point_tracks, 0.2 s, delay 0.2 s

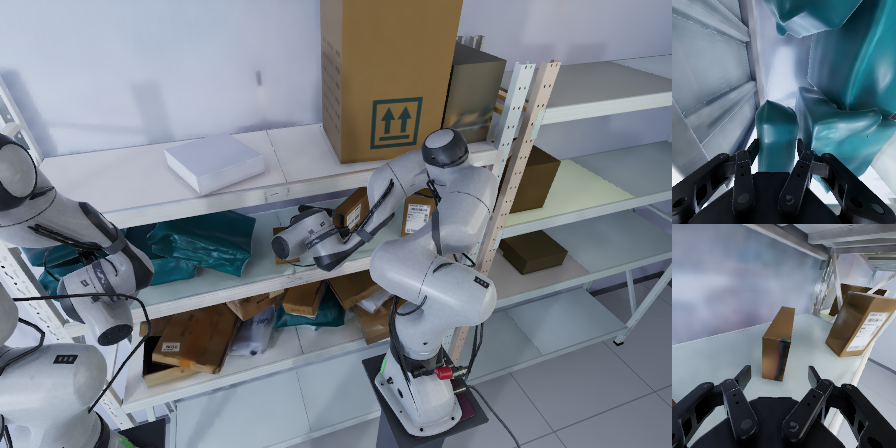R 0 9 1336, 45 -17 88, 89 15 -42, 88. L -690 74 1037, -60 -48 64, 0 80 60, 63. Camera 907, 0 -80 -61
0: (319.8, 232.7, 1.230)
1: (322.8, 224.1, 1.359)
2: (349.8, 228.8, 1.313)
10: (95.6, 275.3, 0.960)
11: (93.4, 261.6, 1.062)
12: (81.4, 239.0, 1.012)

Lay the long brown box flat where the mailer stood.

0: (316.5, 232.8, 1.246)
1: (321.0, 222.9, 1.373)
2: (346.8, 231.5, 1.327)
10: (93.6, 275.4, 0.960)
11: (87.5, 256.6, 1.048)
12: (81.3, 245.2, 1.023)
